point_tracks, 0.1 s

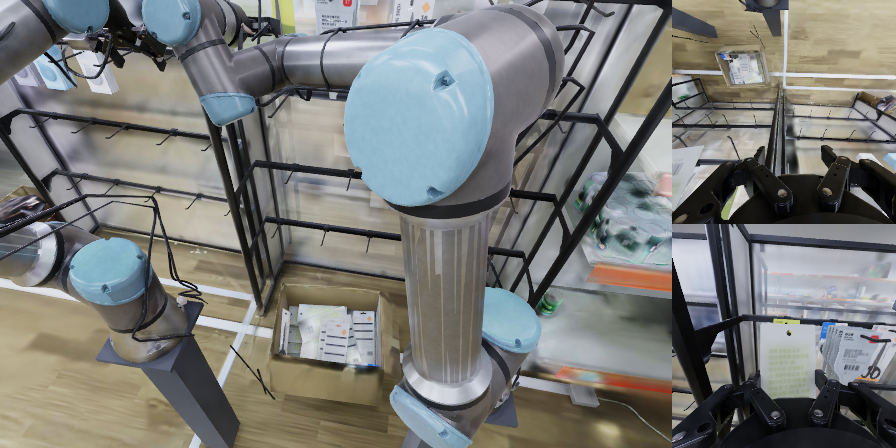R -172 -406 780, 18 -40 90, 98 6 -17, 82. L -403 -330 777, 6 30 95, -99 -11 9, 87. Camera 1453, 0 -71 -70
0: (229.3, 25.7, 0.672)
1: (231.4, 31.1, 0.788)
2: (277.4, 29.8, 0.772)
10: (105.9, 19.0, 0.663)
11: (119.3, 64.5, 0.782)
12: (167.4, 67.9, 0.772)

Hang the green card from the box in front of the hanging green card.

0: (232.1, 27.0, 0.681)
1: (236.1, 32.2, 0.797)
2: (276.9, 30.9, 0.782)
10: (106.0, 19.0, 0.663)
11: (119.3, 64.5, 0.782)
12: (167.4, 67.9, 0.772)
